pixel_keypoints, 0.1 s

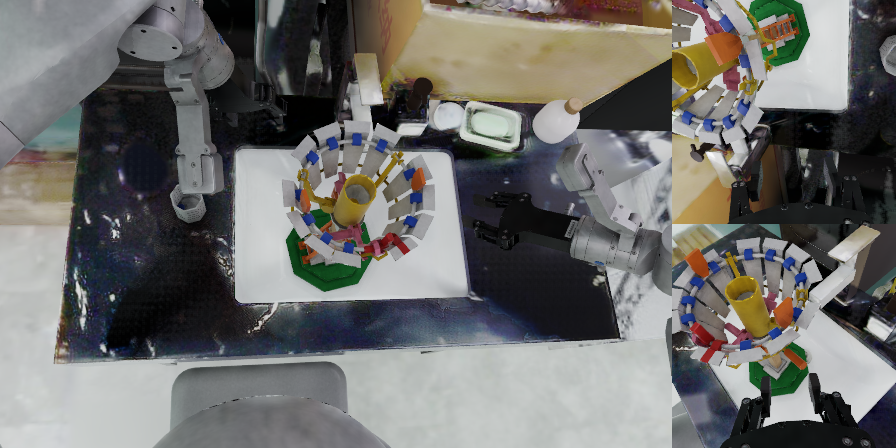R 209 -18 739, -80 -24 55, 52 -73 44, 36. L -113 -149 694, 20 19 96, -98 3 20, 59. Camera 881, 15 -30 -94

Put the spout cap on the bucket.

R727513500633505499650460501 L335260545359337535411309533
